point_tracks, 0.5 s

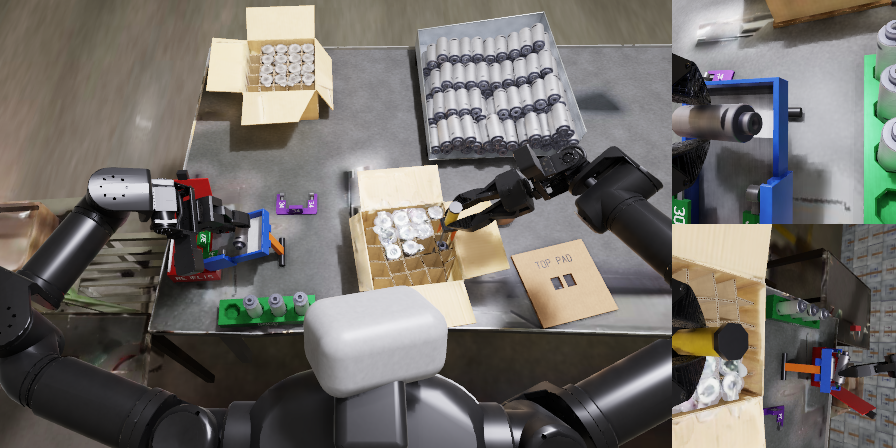R 245 -11 1038, -80 36 48, -14 -89 44, 22. L -219 6 1128, 41 18 90, -90 24 36, 28. Camera 1153, -1 -46 -89
0: (505.9, 196.9, 0.981)
1: (453.8, 227.7, 1.029)
2: (449.0, 210.3, 1.048)
10: (208.0, 216.3, 1.020)
11: (232.7, 228.8, 1.136)
12: (249.9, 224.0, 1.119)

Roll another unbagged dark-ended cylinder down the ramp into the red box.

0: (506.5, 200.0, 0.988)
1: (453.9, 226.5, 1.041)
2: (451.6, 218.3, 1.050)
10: (210.4, 218.9, 1.028)
11: (239.7, 228.0, 1.140)
12: (246.8, 225.9, 1.133)
